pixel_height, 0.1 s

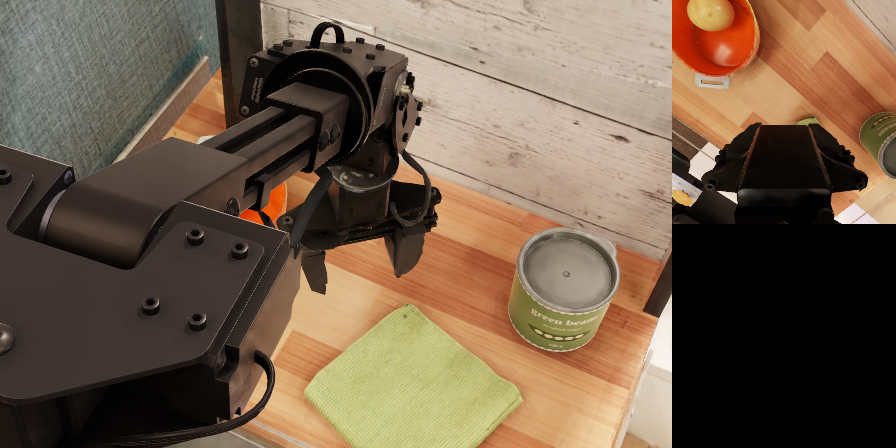R 13 519 348, -2 100 2, 97 1 24, 43. Camera 595, 0 81 58, 100 0 0

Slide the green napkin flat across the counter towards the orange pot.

R403335059500500497501
